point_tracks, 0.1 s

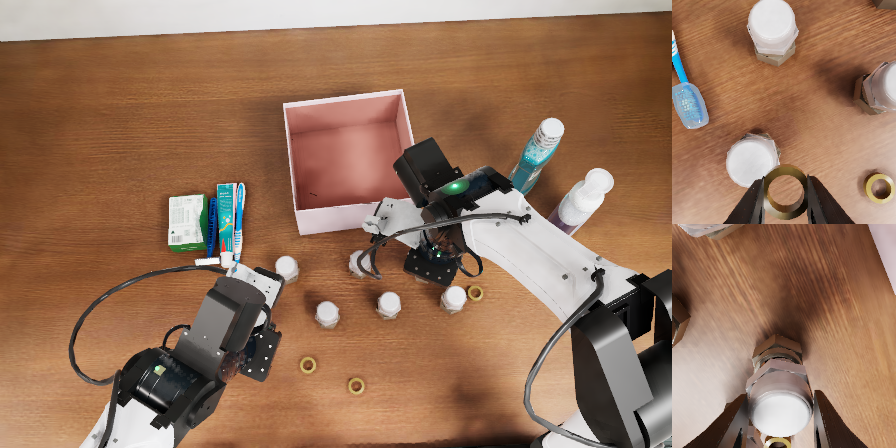R 136 52 873, 0 33 94, 39 -87 30, 30. L -107 137 818, 20 -11 97, 93 34 -16, 20. Camera 894, -2 -37 -93
0: (443.0, 233.3, 0.760)
1: (423.5, 275.1, 0.865)
2: (435.4, 244.3, 0.881)
10: (223.6, 352.3, 0.701)
11: (270.9, 329.9, 0.815)
12: (244.4, 319.2, 0.821)

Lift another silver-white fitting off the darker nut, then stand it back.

0: (455.4, 233.0, 0.734)
1: (433.7, 270.0, 0.842)
2: (443.5, 245.6, 0.853)
10: (223.5, 352.3, 0.701)
11: (267.2, 328.4, 0.816)
12: (247.8, 320.6, 0.820)
